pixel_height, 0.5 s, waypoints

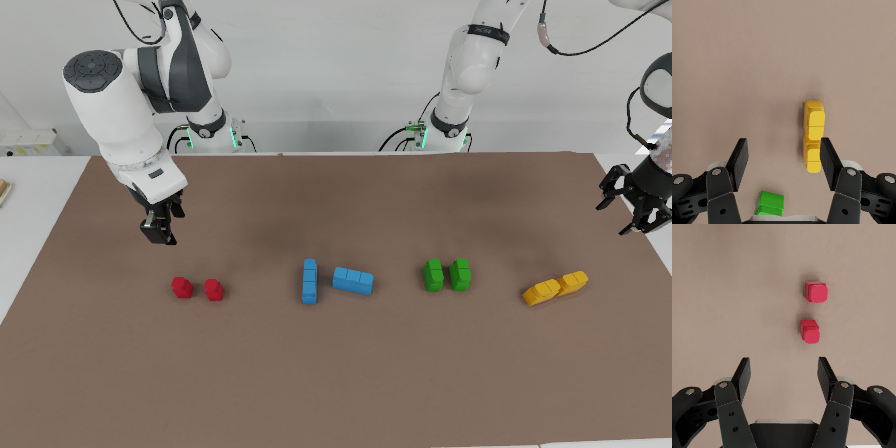R -315 599 418, -3 100 -1, 1 -1 -100, 66. L 602 598 454, 0 100 0, 28 0 -96, 66. Camera 791, 2 81 59, 100 -2 0

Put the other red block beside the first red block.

R177223192502499496499 L613219193500500500500
